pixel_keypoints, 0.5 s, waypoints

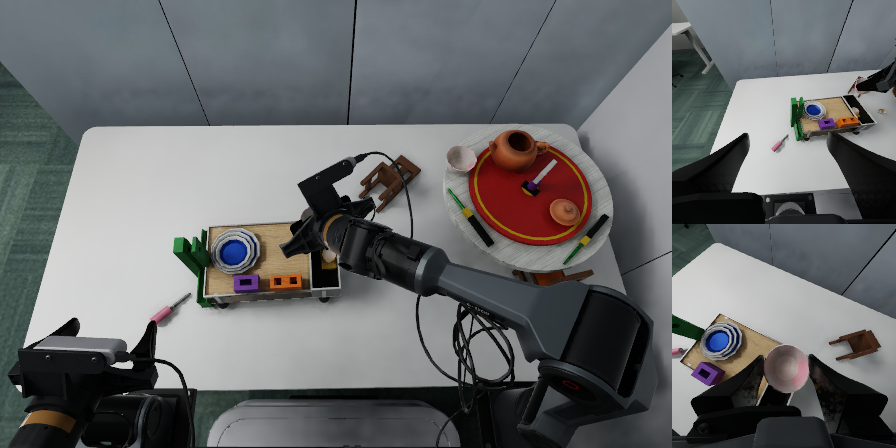R -35 -10 727, -32 -17 93, 85 -48 21, 57. L -299 141 559, 0 -55 84, 100 5 3, 100. Camera 837, 1 -41 -91

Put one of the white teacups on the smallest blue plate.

R436558503396563485426519495 L228782500322660500232655500
